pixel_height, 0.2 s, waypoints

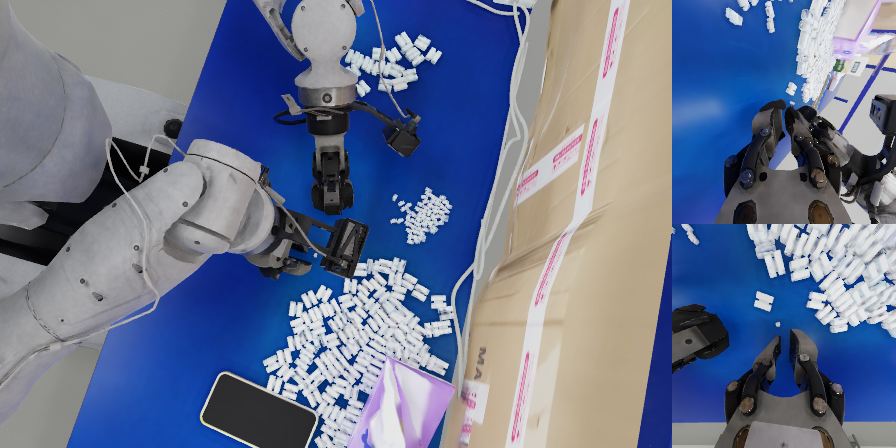R -53 771 112, 32 94 -11, -32 0 -95, 11. L -4 758 179, 6 59 -81, 5 -81 -59, 0. Camera 790, 0 98 20, 100 0 0

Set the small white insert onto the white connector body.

R301257017500500500501 L333207032
